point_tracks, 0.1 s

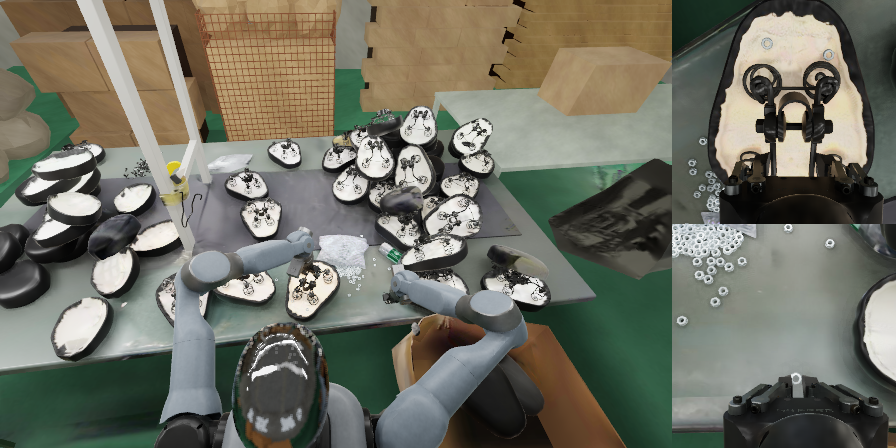R 228 337 1319, -5 45 89, 99 -7 9, 11. L -104 221 1303, 8 51 86, -93 -27 24, 50. Camera 1224, 2 -70 -71
0: (395.2, 295.8, 1.212)
1: (385.5, 302.9, 1.318)
2: (392.7, 302.2, 1.320)
10: (307.0, 265.2, 1.200)
11: (304.0, 273.8, 1.311)
12: (319.1, 278.9, 1.295)

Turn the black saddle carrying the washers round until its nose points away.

0: (392.9, 294.4, 1.188)
1: (384.3, 301.6, 1.294)
2: (388.9, 301.2, 1.296)
10: (309.5, 265.7, 1.177)
11: (312.1, 275.1, 1.285)
12: (318.2, 277.7, 1.276)
